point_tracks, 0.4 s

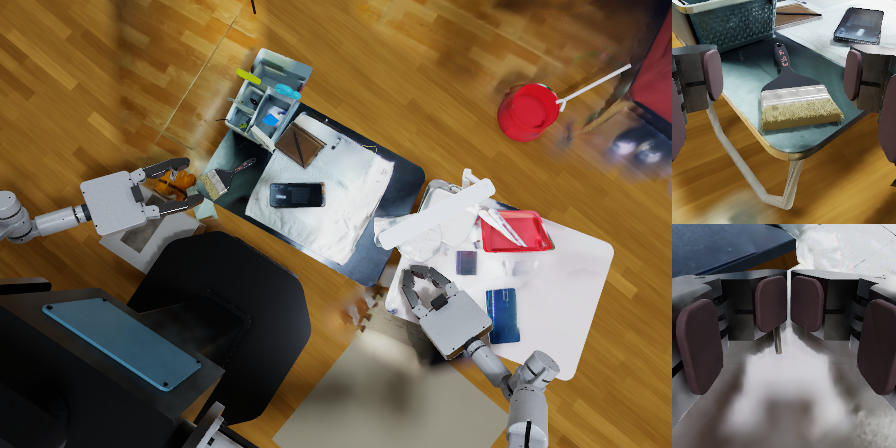R 221 140 1395, -45 -59 67, 84 -54 8, 13. L -415 -126 1356, 86 -34 38, 38 92 -5, 101. Camera 1420, 0 -9 -100
0: (433.6, 298.9, 1.314)
1: (405.5, 273.8, 1.393)
2: (414.5, 267.9, 1.396)
10: (151.1, 193.4, 1.310)
11: (200.7, 199.7, 1.353)
12: (185.3, 161.3, 1.359)

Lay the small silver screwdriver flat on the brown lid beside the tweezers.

0: (435.7, 301.4, 1.314)
1: (407.6, 276.2, 1.393)
2: (416.4, 270.4, 1.396)
10: (152.5, 193.5, 1.310)
11: (202.0, 199.8, 1.353)
12: (186.7, 161.5, 1.358)
